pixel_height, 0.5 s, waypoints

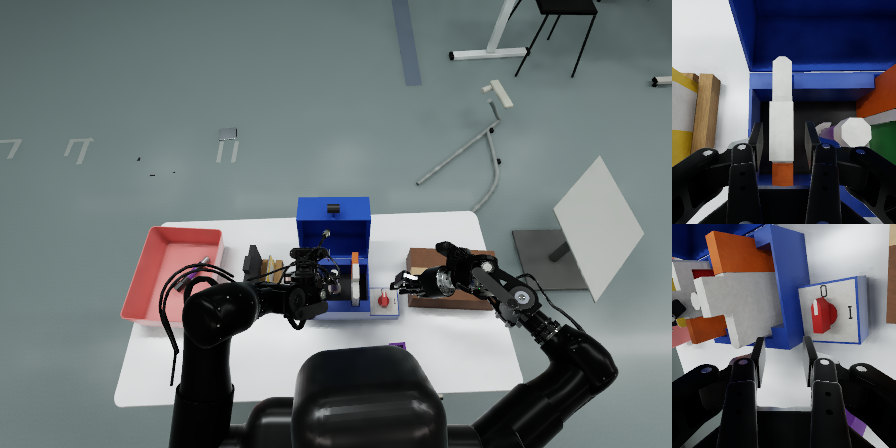R 159 978 349, -58 79 17, 78 61 -16, 33. L -77 994 397, -1 87 50, 100 1 0, 38. Camera 1157, -1 87 49, 100 1 0

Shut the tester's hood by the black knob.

R394293136496476461499 L313251250523512483517
